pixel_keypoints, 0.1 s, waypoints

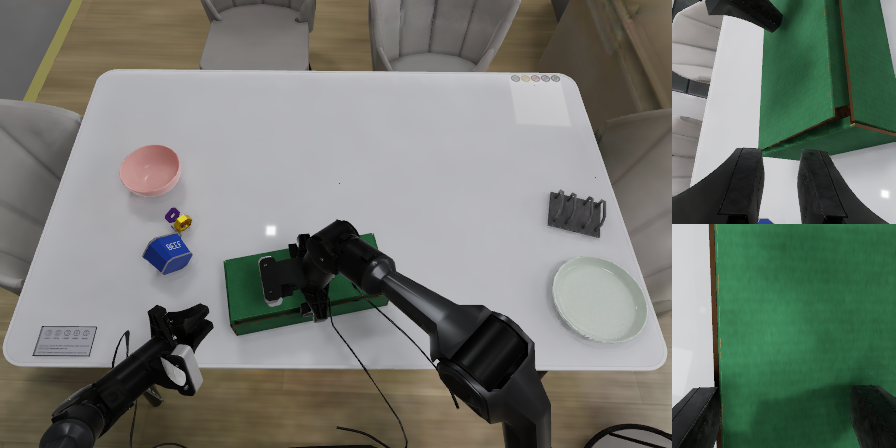R -61 121 864, -27 42 87, -22 -90 37, 64. L -228 162 796, 53 -46 71, 8 86 50, 15. Camera 896, 1 -49 -87

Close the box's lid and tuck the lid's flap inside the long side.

R484559506473633495466574502 L309712502370655502365628499
